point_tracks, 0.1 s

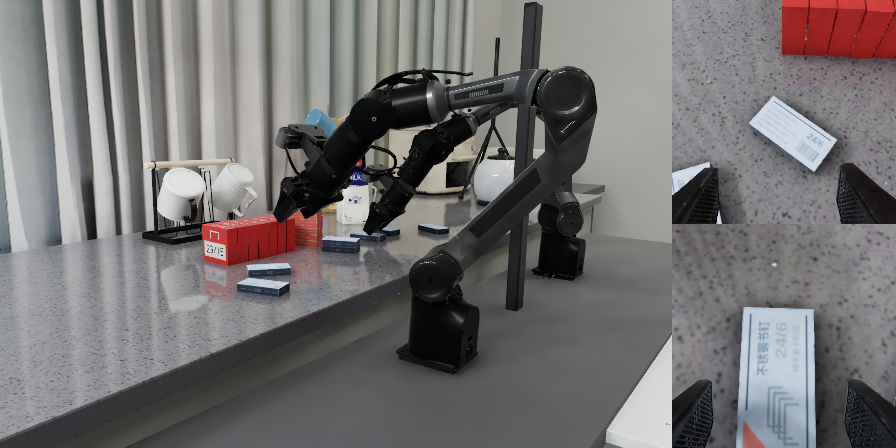R 89 5 1286, -52 74 43, 46 -18 87, 59. L -68 -22 916, -58 59 56, 61 -13 78, 59. Camera 261, 1 -98 -17
0: (404.4, 185.9, 1.235)
1: (367.6, 229.1, 1.252)
2: (381.4, 223.0, 1.320)
10: (337.2, 162.9, 0.850)
11: (310.2, 208.0, 0.947)
12: (277.8, 213.4, 0.885)

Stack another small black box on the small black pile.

0: (398.1, 194.8, 1.245)
1: (361.2, 237.3, 1.260)
2: (375.4, 231.2, 1.329)
10: (337.3, 162.9, 0.850)
11: (310.3, 208.0, 0.947)
12: (277.8, 213.4, 0.885)
